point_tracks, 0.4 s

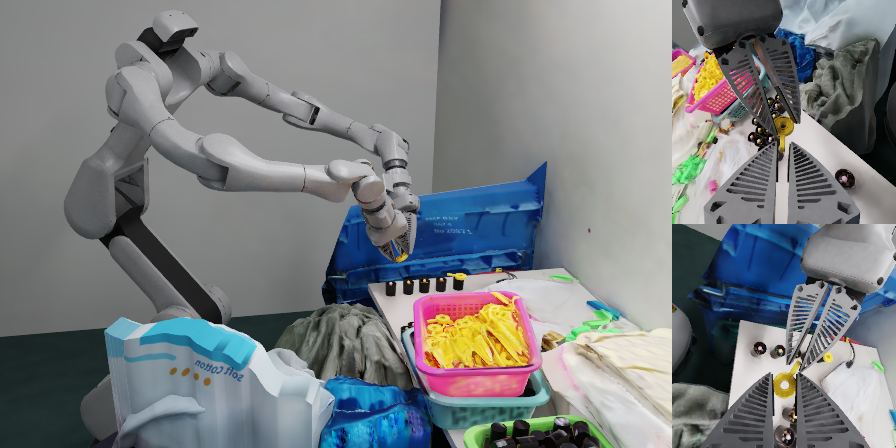R 168 79 1963, 31 54 78, 88 -48 -2, 29. L 188 70 2002, 7 90 -44, -77 33 55, 14. Camera 907, 0 -94 -34
0: (387.5, 229.4, 1.869)
1: (391.1, 258.0, 1.963)
2: (407.2, 249.1, 1.962)
10: (400.5, 210.5, 2.055)
11: (400.4, 251.7, 2.012)
12: (410.6, 247.8, 1.993)

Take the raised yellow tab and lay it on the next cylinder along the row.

0: (387.5, 229.4, 1.869)
1: (392.7, 257.1, 1.963)
2: (405.6, 250.0, 1.963)
10: (400.5, 210.4, 2.054)
11: (402.5, 250.7, 2.006)
12: (408.5, 248.3, 1.995)
